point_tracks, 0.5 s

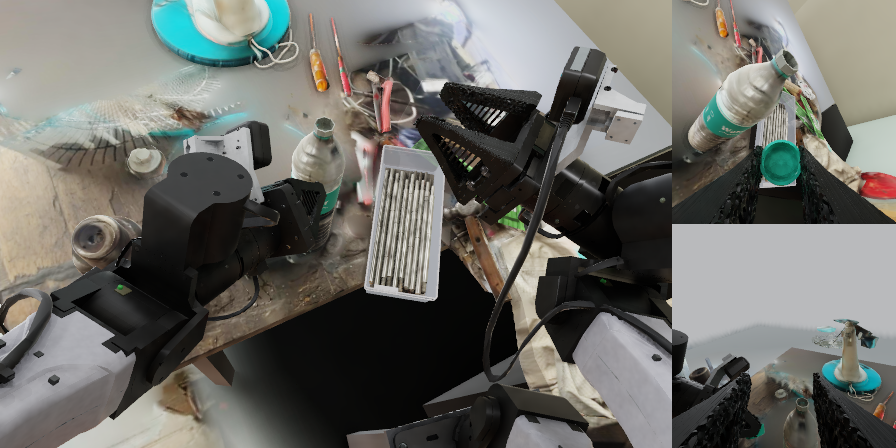R 92 -96 368, -82 -57 4, 51 -70 51, 49. L -32 -32 483, 49 -41 77, 79 -15 -59, 30. Camera 680, 12 -44 -89
0: (560.8, 191.0, 0.364)
1: (427.0, 135.4, 0.351)
2: (457.7, 90.0, 0.386)
10: (235.5, 243.6, 0.391)
11: (324.6, 191.4, 0.468)
12: (291.0, 199.7, 0.498)

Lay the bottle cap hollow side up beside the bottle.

0: (565.1, 187.1, 0.357)
1: (428.4, 131.6, 0.344)
2: (459.8, 84.5, 0.380)
10: (237.9, 284.3, 0.442)
11: (289.4, 231.9, 0.542)
12: (275.1, 232.4, 0.549)
